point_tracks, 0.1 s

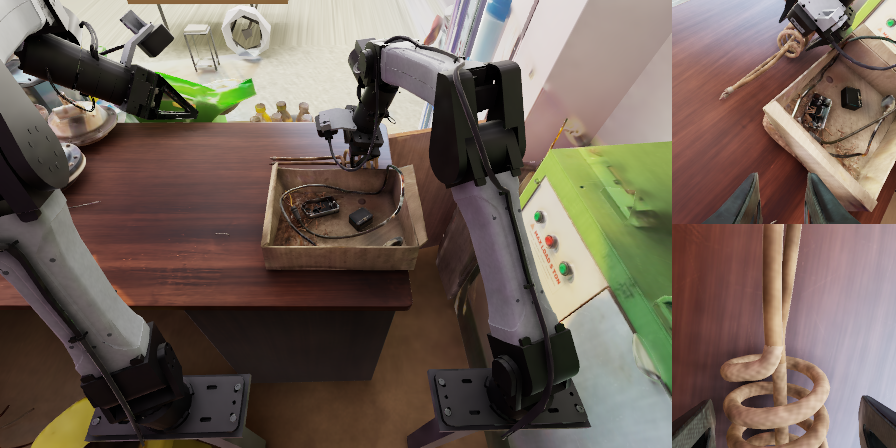R 36 -166 760, -27 47 84, -17 -88 44, 69. L -244 -185 540, 70 15 70, 63 33 -70, 24. Camera 550, 1 -62 -78
0: (370.4, 111.9, 0.660)
1: (355.6, 167.1, 0.741)
2: (348.0, 136.5, 0.780)
10: (97.5, 76.5, 0.456)
11: (190.4, 111.7, 0.525)
12: (181.8, 109.2, 0.556)

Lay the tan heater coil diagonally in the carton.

0: (368.9, 119.7, 0.676)
1: (355.2, 173.6, 0.756)
2: (347.5, 143.4, 0.797)
10: (97.5, 76.3, 0.456)
11: (190.4, 111.7, 0.525)
12: (181.8, 109.2, 0.556)
